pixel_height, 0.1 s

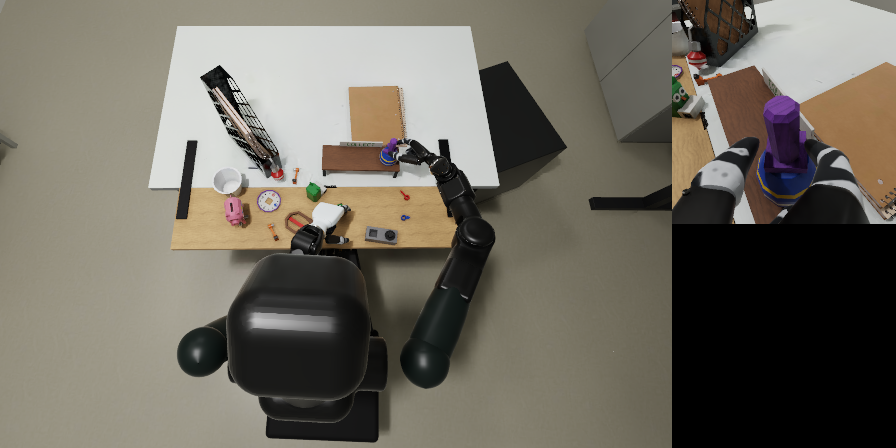R 199 986 603, -78 48 39, 48 6 88, 36, tips 8 43 211, 14 93 203, -3 55 138, -25 64 135, -47 75 136. L 50 1057 364, 68 73 3, 6 -9 99, 90, tips 2 21 171, 12 155 184, 25 88 133, 47 96 126, 69 107 120. Camera 1120, 1 95 32, 100 -1 0

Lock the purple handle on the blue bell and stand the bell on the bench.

R393147139501500500510t500501500i500500500 L347223063500500500505t500500500i500500500
